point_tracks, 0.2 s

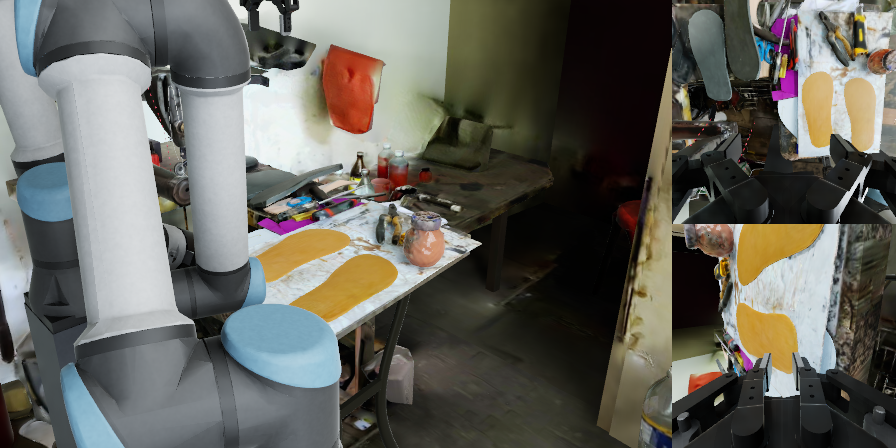R -184 73 1154, 51 21 84, -33 94 -3, 22. L -128 -376 1256, 1 91 41, 72 28 -64, 85. Camera 596, 0 -92 -40
0: (185.0, 253.6, 1.054)
1: (236.2, 253.8, 1.155)
2: (228.4, 276.1, 1.153)
10: (266.4, -37.4, 1.207)
11: (287.7, 32.0, 1.222)
12: (252.3, 27.1, 1.289)

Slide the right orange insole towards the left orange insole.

0: (186.3, 248.1, 1.050)
1: (236.2, 250.6, 1.153)
2: (228.3, 273.0, 1.150)
10: (267.7, -38.6, 1.208)
11: (289.0, 30.6, 1.223)
12: (253.0, 26.1, 1.289)
